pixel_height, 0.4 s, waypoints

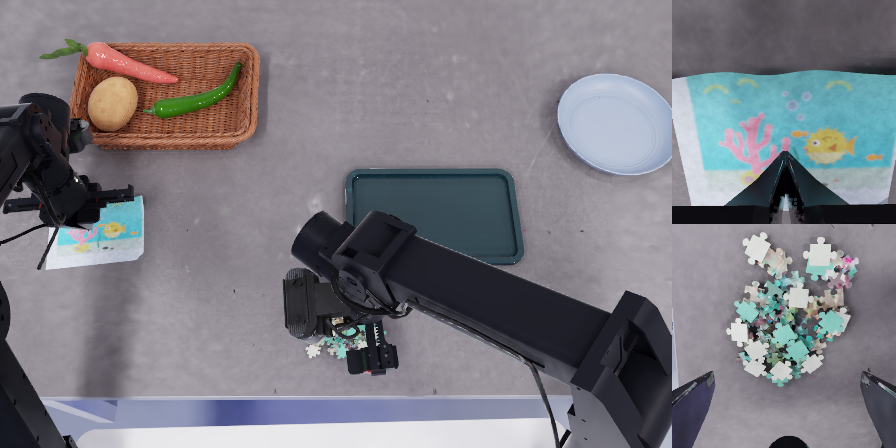R 50 786 216, 1 100 0, -11 0 99, 87. L -356 821 370, 0 100 -2, 99 0 11, 0. Camera 848, 1 91 41, 100 -1 0

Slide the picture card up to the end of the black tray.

R364321062500500500501 L093229011500499499500
